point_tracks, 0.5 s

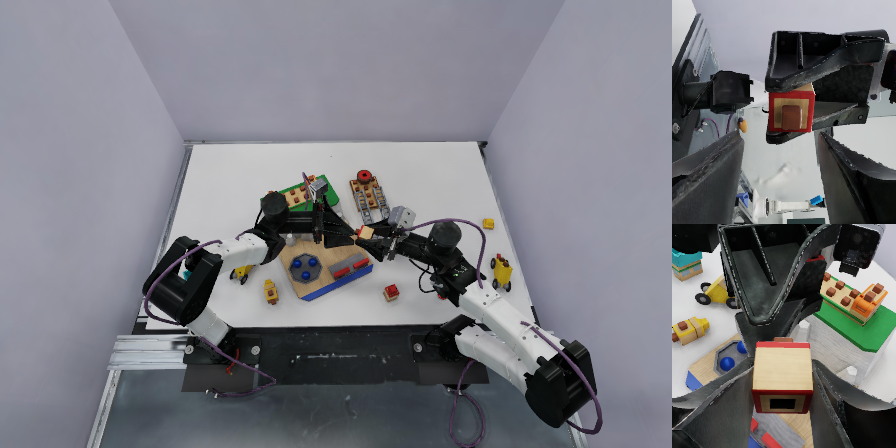R 67 26 809, -92 -33 21, 39 -84 37, 31. L 33 26 816, 100 -1 -1, -1 -46 -89, 54. Camera 950, 1 -51 -86
0: (411.8, 252.1, 0.784)
1: (359.9, 244.1, 0.799)
2: (367.4, 226.0, 0.818)
10: (300.5, 235.1, 0.818)
11: (350.0, 228.0, 0.783)
12: (349.3, 241.1, 0.850)

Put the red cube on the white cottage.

0: (411.6, 252.4, 0.785)
1: (360.8, 241.9, 0.804)
2: (366.3, 228.8, 0.818)
10: (309.2, 233.3, 0.813)
11: (359.4, 226.4, 0.778)
12: (358.1, 238.5, 0.844)
